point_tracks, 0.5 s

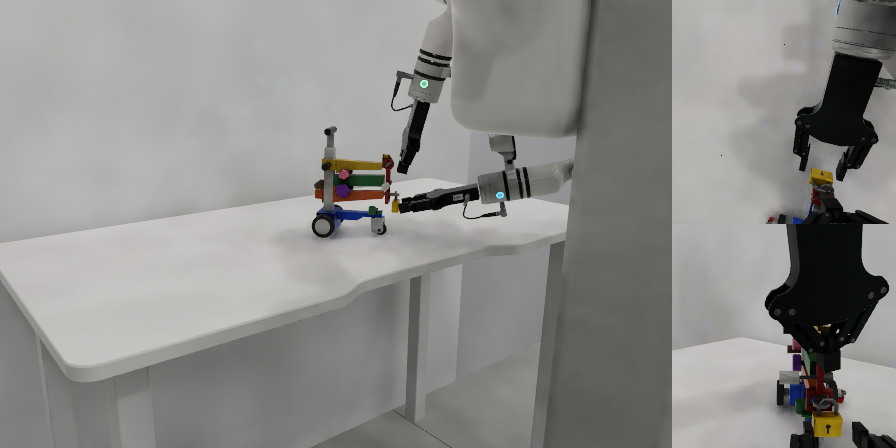R 138 -37 1154, -94 18 28, 23 -25 94, 41. L 126 -105 1131, -22 88 43, -3 43 -90, 0. Camera 318, 0 -97 -26
0: (470.4, 192.8, 1.120)
1: (405.7, 208.2, 1.125)
2: (409.6, 201.3, 1.182)
10: (420.6, 107.6, 1.080)
11: (403.1, 170.4, 1.122)
12: (402.3, 166.8, 1.140)

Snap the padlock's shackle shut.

0: (480.6, 191.0, 1.114)
1: (415.5, 206.6, 1.119)
2: (419.0, 199.7, 1.177)
10: (420.6, 107.5, 1.080)
11: (403.1, 170.3, 1.122)
12: (402.3, 166.7, 1.140)
